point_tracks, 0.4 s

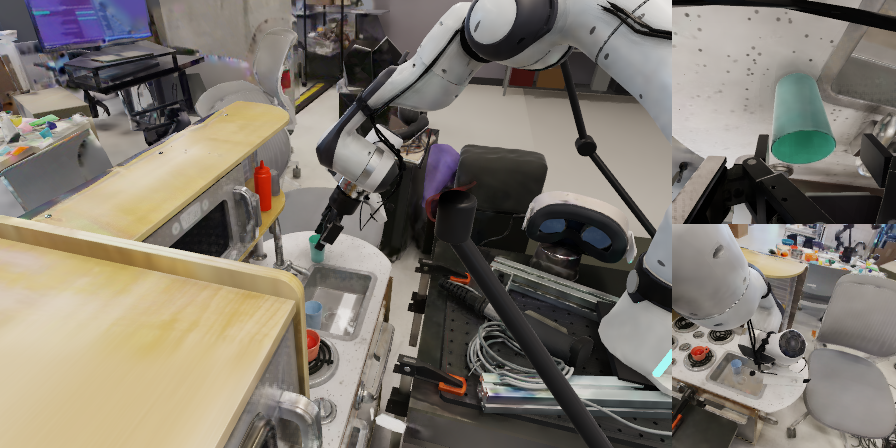R -45 43 1113, -49 76 42, 3 50 -87, 71. Camera 747, 0 -86 -52
0: (341.5, 205.0, 1.063)
1: (319.2, 231.5, 1.153)
2: (319.1, 249.9, 1.074)

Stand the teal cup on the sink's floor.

0: (339.5, 207.4, 1.073)
1: (317.2, 236.6, 1.147)
2: (317.0, 247.2, 1.103)
